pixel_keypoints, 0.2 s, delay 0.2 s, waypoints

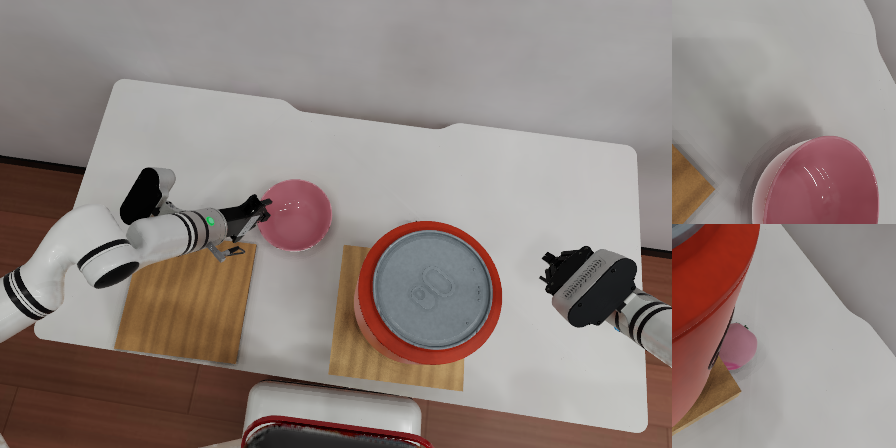R 344 57 740, -14 -30 94, 62 -77 -15, 0. L -127 -15 808, 40 -13 90, 61 -70 -37, 0. Camera 829, 0 -29 -96

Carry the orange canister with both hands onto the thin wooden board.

R755605480694578484700562488 L400519454446508463440523460
